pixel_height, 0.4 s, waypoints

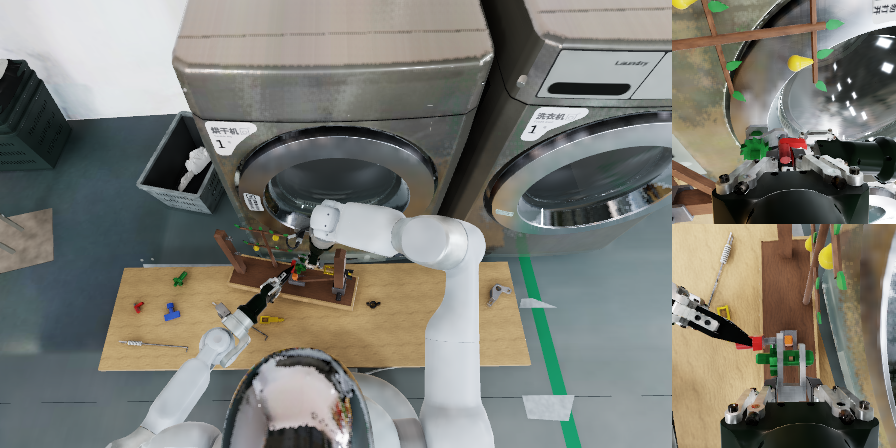R -105 1146 475, -25 97 2, 22 3 98, 30. L -158 1114 441, 64 5 77, 9 -100 -1, 13. Camera 1491, -2 88 47, 100 2 0

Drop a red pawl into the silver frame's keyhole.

R310263345500500500470 L292268375500500500487
